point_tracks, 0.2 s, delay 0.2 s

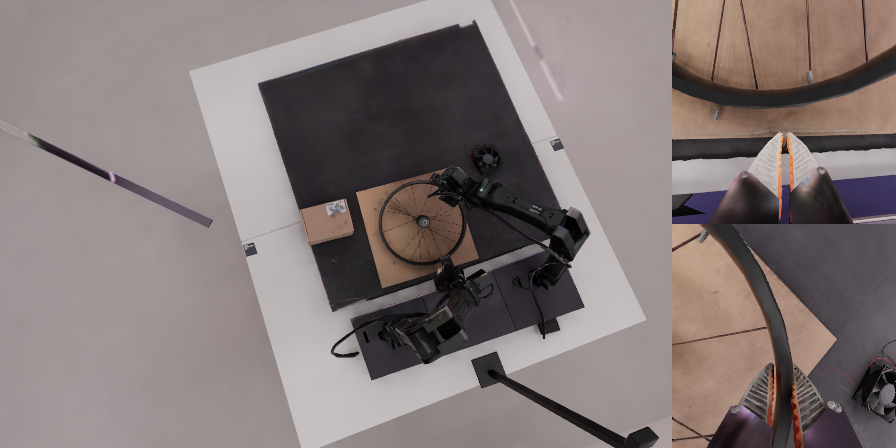R 391 -130 1242, -13 -20 97, 51 -85 -10, 14. L 384 174 1253, -6 -26 96, 96 -28 -1, 5. Camera 1303, 0 -19 -98
0: (459.9, 191.5, 1.126)
1: (441.4, 192.0, 1.244)
2: (446.5, 184.0, 1.241)
10: (454.1, 285.8, 1.138)
11: (444.3, 270.6, 1.253)
12: (437.9, 272.5, 1.253)

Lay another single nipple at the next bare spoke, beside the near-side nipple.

0: (459.4, 191.3, 1.125)
1: (441.1, 191.4, 1.243)
2: (445.5, 184.4, 1.240)
10: (450.6, 283.5, 1.148)
11: (439.1, 269.5, 1.264)
12: (434.0, 271.3, 1.264)
